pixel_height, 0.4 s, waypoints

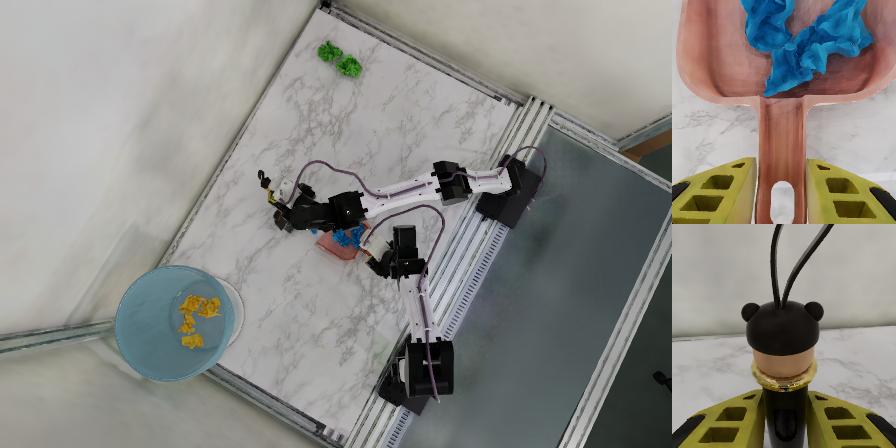R -164 1156 252, -74 41 53, 57 -3 82, 22. L 109 1293 89, -40 90 20, 61 9 79, 25. Camera 1344, 0 99 14, 100 0 0

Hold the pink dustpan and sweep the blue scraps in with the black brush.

R274189191500500500478 L374257050497500499489
